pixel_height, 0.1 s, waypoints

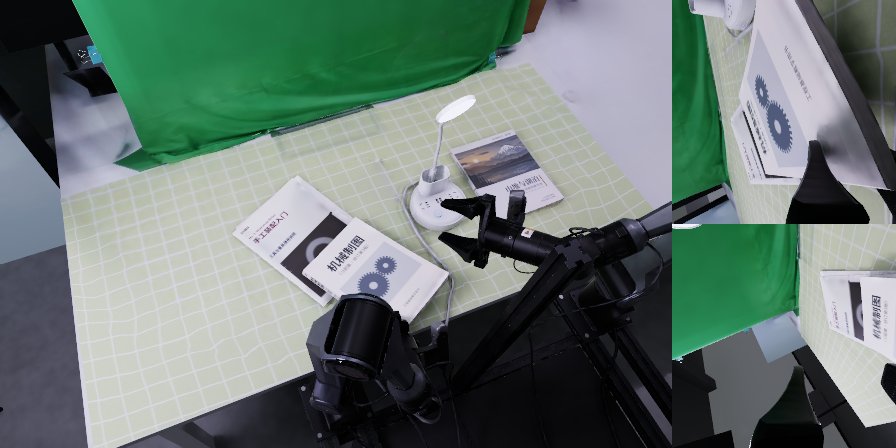R 205 792 481, -80 30 51, 7 90 -43, 67. L 110 984 350, -12 60 79, 12 80 -59, 36. Camera 1040, 0 86 51, 100 0 0

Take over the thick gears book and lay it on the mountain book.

R448221247500500500499 L379306093496500503494
